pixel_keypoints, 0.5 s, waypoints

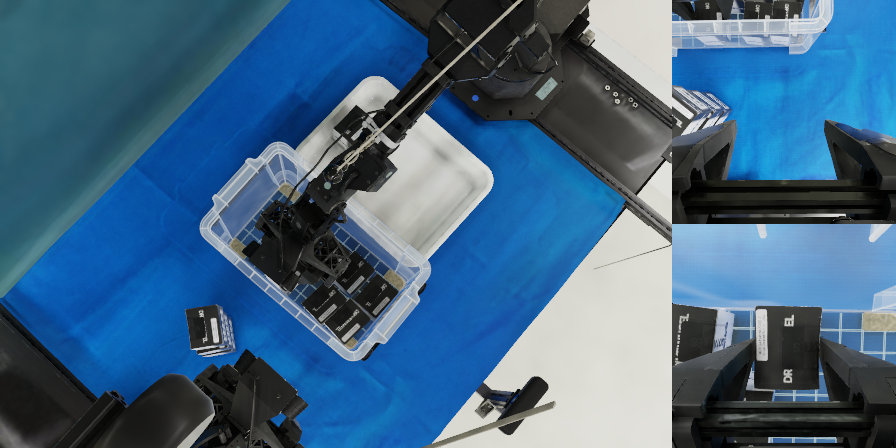R -75 71 1178, -31 54 78, -77 -62 13, 47. L -88 220 936, 33 -19 93, 75 65 -13, 69. Camera 1230, 0 -20 -98

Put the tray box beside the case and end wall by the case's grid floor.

R474509507470585508440549507 L389819500459793500406718500
